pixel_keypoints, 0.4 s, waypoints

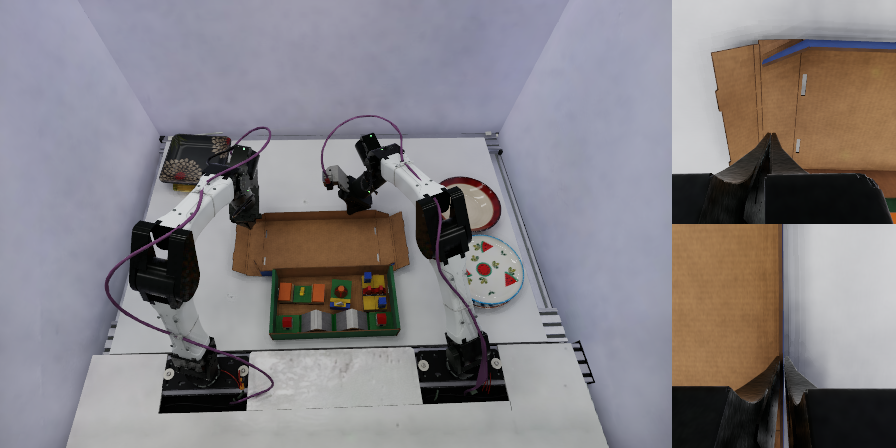R 38 -39 1086, -61 47 63, -4 -82 57, 2. L -235 -1 1015, -4 24 97, 100 -5 6, 0. Camera 953, 1 -51 -86

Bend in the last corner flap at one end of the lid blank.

R540447500513483502513478497 L409447541422465537414465538
